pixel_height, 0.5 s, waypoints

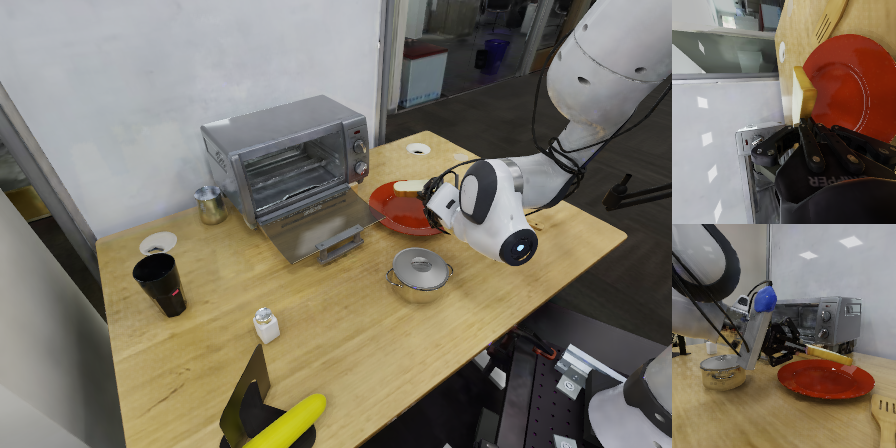R 224 517 717, -23 34 91, 9 94 -33, 9. Camera 615, 0 65 76, 100 0 0

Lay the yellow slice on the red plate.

R419203068491500498491
